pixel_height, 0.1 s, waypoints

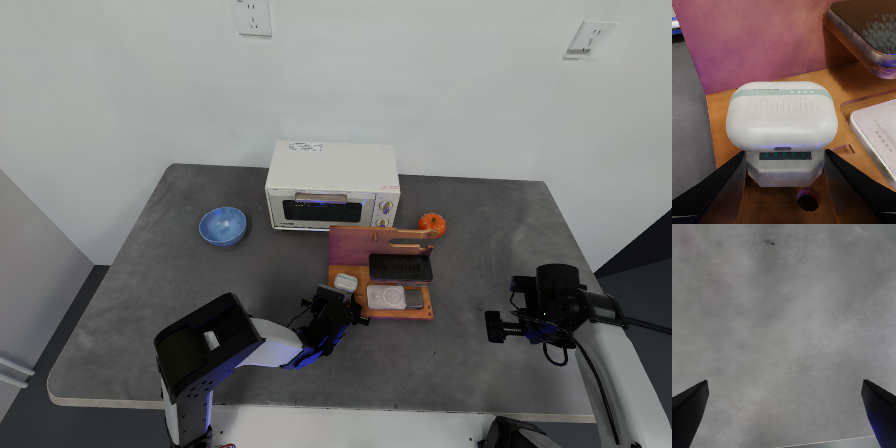R 402 674 265, 11 97 23, 99 -9 -9, 87. L 41 768 401, 29 45 84, 95 0 -32, 44. Camera 812, 2 77 64, 100 -3 0

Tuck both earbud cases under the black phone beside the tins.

R516334139500501501501 L347282036499500500456
